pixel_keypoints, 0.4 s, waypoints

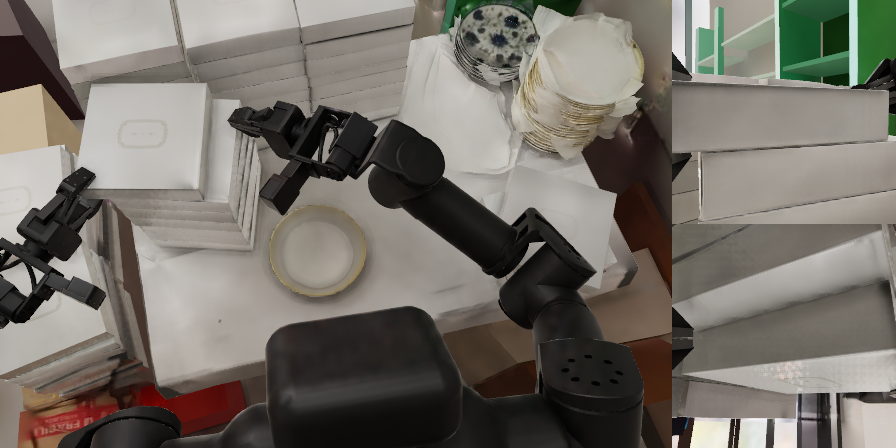R -157 -171 934, -83 -29 47, -30 -49 -82, 2. L -388 -62 904, 48 -81 33, 0 37 93, 43. Camera 1103, 0 -37 -93

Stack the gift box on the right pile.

R516404487459380494450353470 L212539456268450447257432467
